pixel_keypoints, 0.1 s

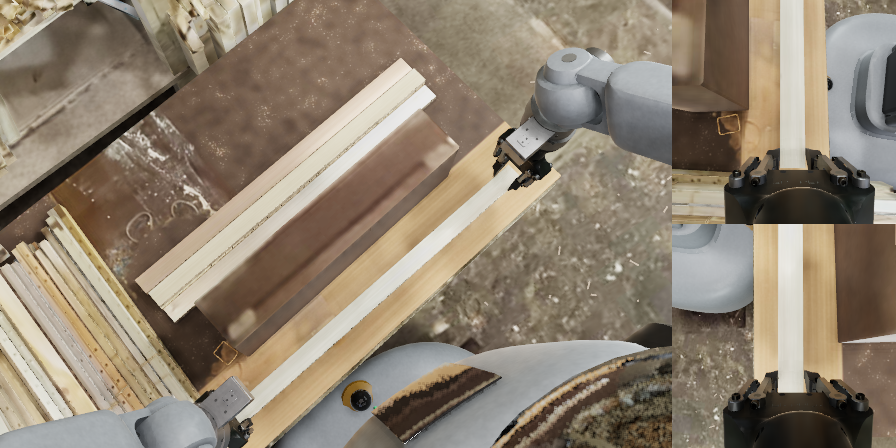R 282 -73 1229, -11 35 93, -66 -73 19, 31. L -147 292 1132, 15 13 98, 66 72 -19, 31. Camera 1246, 0 -26 -97

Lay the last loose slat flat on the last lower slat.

R702367448679424455670411450 L379798443409788452400773446
